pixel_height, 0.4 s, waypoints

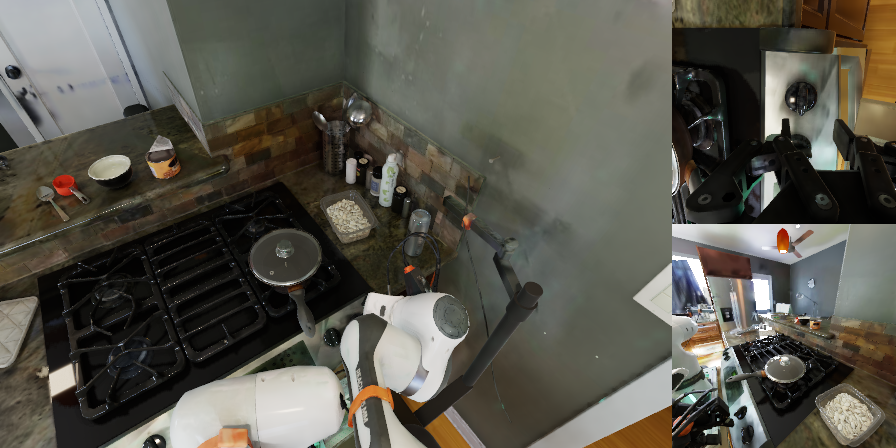R 89 817 440, -28 86 43, 48 52 -71, 45. Camera 886, 0 73 69, 100 0 0

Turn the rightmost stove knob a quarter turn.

R373322068500500501499
